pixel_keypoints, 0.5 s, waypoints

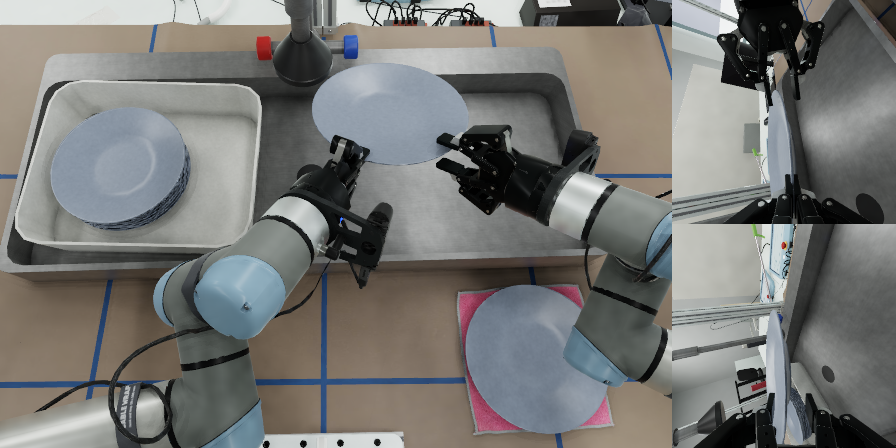R 162 -105 638, -68 -43 59, 14 72 68, 41. L 35 -99 626, 43 -56 71, -12 74 66, 4. Camera 801, 2 -35 -94

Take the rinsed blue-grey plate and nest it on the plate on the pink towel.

R682432504608362506606410501 L488463500524407497525390502
